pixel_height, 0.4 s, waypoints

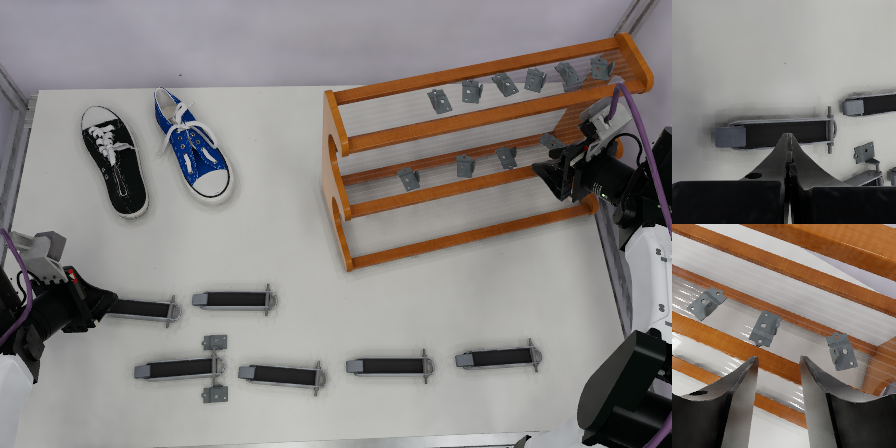R 363 788 479, -55 35 76, 80 -5 60, 37. L -335 924 289, 36 59 72, 89 -45 -8, 0. Camera 1003, 3 91 42, 100 -4 0

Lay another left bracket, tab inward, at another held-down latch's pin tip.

R569138224500506506501 L108296069502500503500
